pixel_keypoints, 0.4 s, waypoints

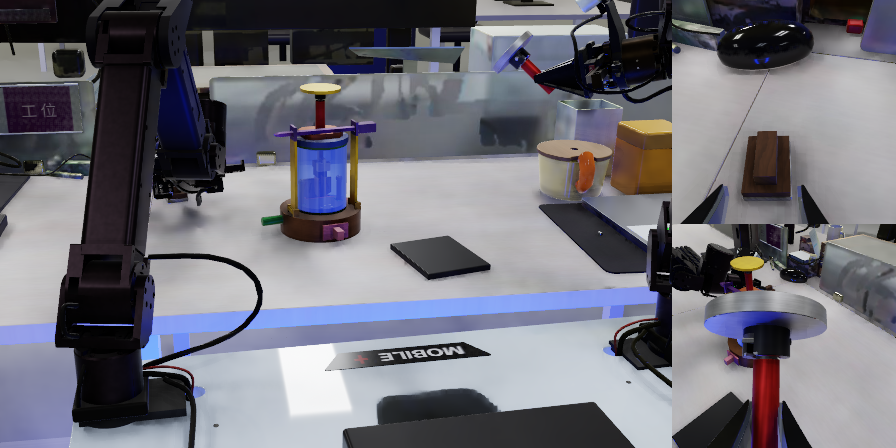R 271 -190 1082, -87 8 48, 43 -33 84, 14. L -247 -68 1322, -36 7 93, 92 -13 37, 36. Camera 437, 1 -94 -35

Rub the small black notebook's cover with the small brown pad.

R804258500706285505710281495 L359421506360433504327439506
